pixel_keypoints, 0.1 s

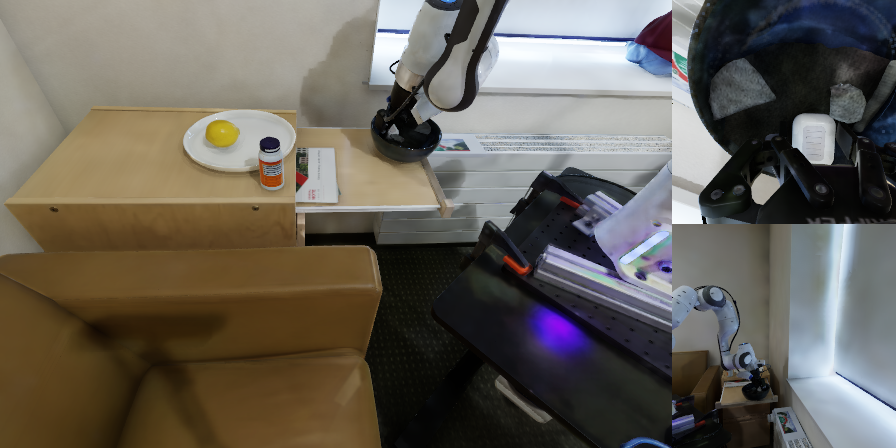R 149 -252 905, -15 44 89, -81 45 -36, 53. Camera 503, 6 -70 -71

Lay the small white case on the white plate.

R570310501559357494549364510
